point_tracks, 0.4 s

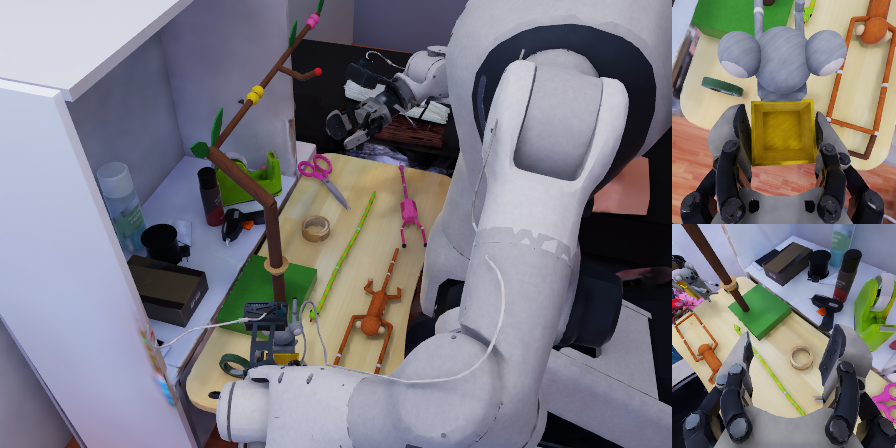R 5 -177 1241, -81 57 -14, -47 -49 73, 71. L -89 237 1008, 2 -1 100, 100 -2 -2, 61. Camera 957, 0 -73 -69
0: (385.2, 106.3, 1.258)
1: (349.2, 146.7, 1.208)
2: (328.3, 129.7, 1.275)
10: (273.6, 386.1, 0.888)
11: (306.6, 365.8, 1.007)
12: (258.1, 366.7, 1.009)

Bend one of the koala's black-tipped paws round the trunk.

0: (369.2, 130.7, 1.269)
1: (342.3, 174.0, 1.206)
2: (314.5, 157.8, 1.264)
10: (267.9, 374.4, 0.886)
11: (290.4, 356.0, 1.005)
12: (265.4, 356.0, 1.006)
